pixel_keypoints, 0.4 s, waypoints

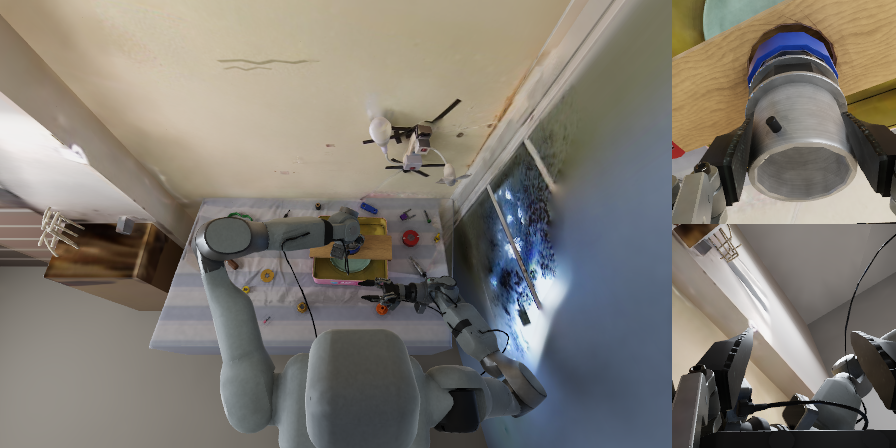R 89 226 1114, -98 -8 -17, 11 53 -84, 66. L 59 54 1232, 15 12 98, -92 -35 18, 56. Camera 1293, -1 -43 -90

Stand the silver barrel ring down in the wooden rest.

R559601500524585504528614496 L512517503508517501523525503
